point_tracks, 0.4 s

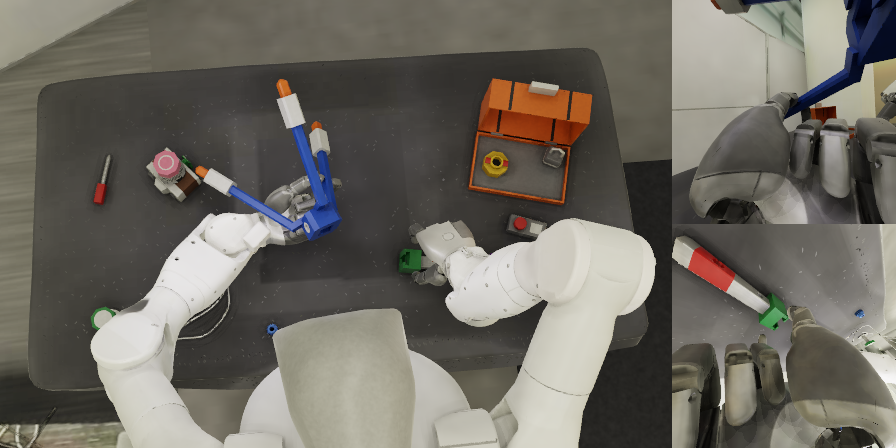R 158 64 1500, -15 28 95, -1 96 -28, 55, tips -54 -65 199, -50 -129 198, -23 -77 97, -4 -81 91, 15 -88 82. L -16 -80 1448, 61 -50 -62, 78 23 58, 15, tips -41 85 194, -40 108 193, -21 75 100, -1 76 94, 18 83 84. Camera 1538, 0 -24 -97
0: (436.9, 241.9, 1.386)
1: (419.3, 239.0, 1.511)
2: (419.9, 277.5, 1.490)
3: (-0.054, -0.065, 0.199)
4: (-0.050, -0.129, 0.198)
5: (-0.023, -0.077, 0.097)
6: (-0.004, -0.081, 0.091)
7: (0.015, -0.088, 0.082)
10: (289.3, 213.5, 1.522)
11: (334.4, 182.3, 1.458)
12: (319.4, 177.2, 1.438)
13: (-0.041, 0.085, 0.194)
14: (-0.040, 0.108, 0.193)
15: (-0.021, 0.075, 0.100)
16: (-0.001, 0.076, 0.094)
17: (0.018, 0.083, 0.084)

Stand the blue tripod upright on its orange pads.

0: (436.9, 241.8, 1.386)
1: (419.3, 238.4, 1.511)
2: (419.8, 278.1, 1.489)
4: (-0.050, -0.128, 0.198)
10: (303.4, 226.2, 1.513)
11: (338.0, 183.4, 1.449)
12: (328.4, 179.9, 1.441)
